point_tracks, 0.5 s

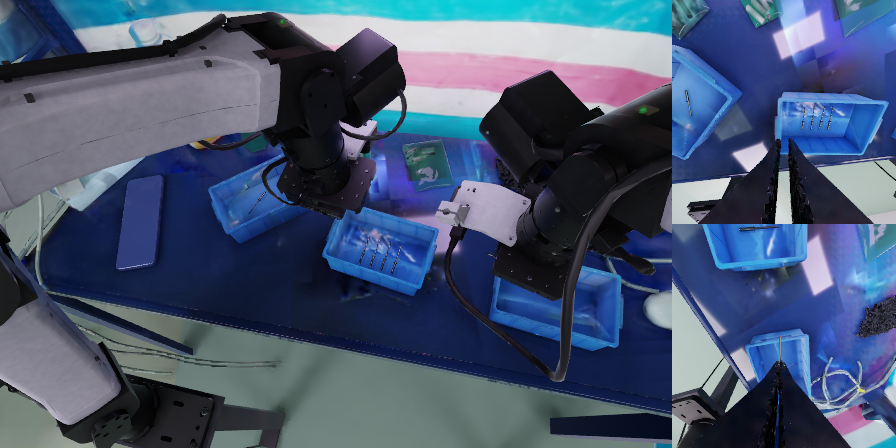R 211 45 457, 12 37 92, 47 -84 27, 3. L 1 -19 526, 15 42 90, 92 27 -28, 11. Camera 550, -11 -46 -88
0: (558.6, 225.8, 0.347)
1: (514.1, 271.6, 0.454)
2: (520.8, 254.7, 0.460)
10: (320.7, 159.0, 0.419)
11: (347.9, 212.6, 0.522)
12: (326.5, 206.7, 0.531)

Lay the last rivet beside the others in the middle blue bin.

0: (477.5, 196.5, 0.365)
1: (453.3, 250.1, 0.471)
2: (469.6, 245.6, 0.470)
10: (207.0, 144.9, 0.458)
11: (257.2, 189.0, 0.566)
12: (240.9, 180.9, 0.575)
